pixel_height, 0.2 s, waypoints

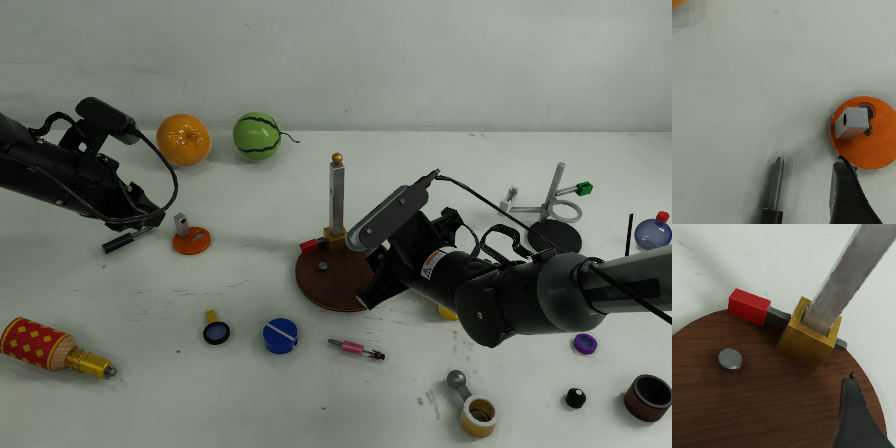R 56 474 492, -41 44 80, 73 -36 58, 25. L -226 450 518, 42 77 48, 76 -2 -65, 32. Camera 527, 1 67 74, 100 -1 0

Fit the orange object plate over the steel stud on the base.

R378241053500500500499 L162215055500500500501
